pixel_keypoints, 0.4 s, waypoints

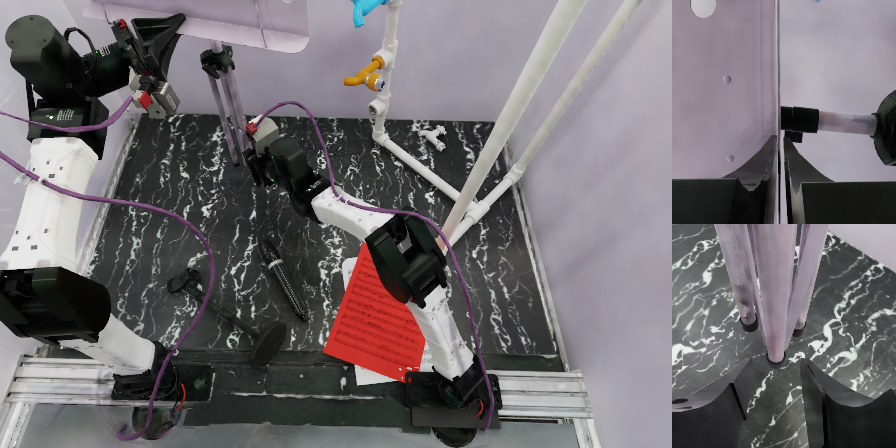R -195 -152 920, -67 -50 55, 73 -59 35, 36. L -248 -313 598, 87 -46 16, 8 46 88, 3. Camera 878, 3 -49 -87

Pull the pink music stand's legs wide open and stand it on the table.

R445437508408413510425399508 L269245489346207482340191488
